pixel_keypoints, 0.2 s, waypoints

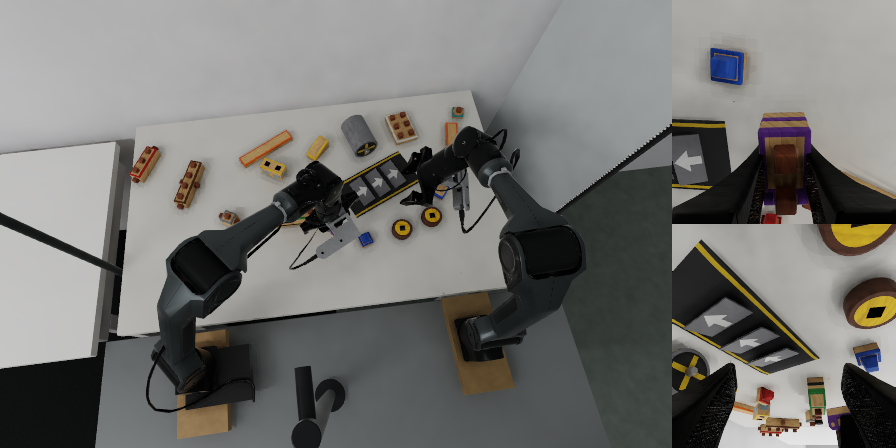R 172 -92 909, -49 27 83, -8 93 -35, 80. L -10 -4 886, 7 33 94, -83 54 -13, 31. Camera 908, -2 -37 -93

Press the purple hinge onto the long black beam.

R605415500570415501570474499 L476444451483476462490467457
